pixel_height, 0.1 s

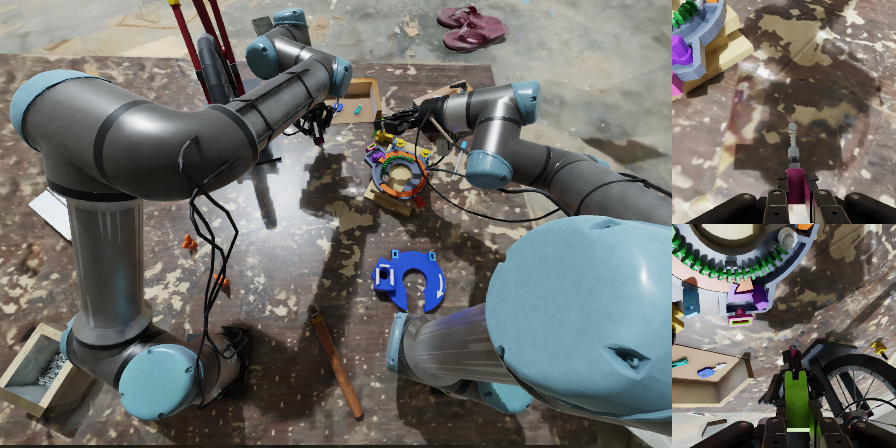R 126 557 484, -73 59 35, -60 -32 -73, 20. L -38 707 548, 19 90 -39, -90 0 -43, 17. Camera 780, 2 93 36, 100 -2 0

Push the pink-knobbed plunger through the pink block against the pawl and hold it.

R381125214502503496480 L342129100495484497483
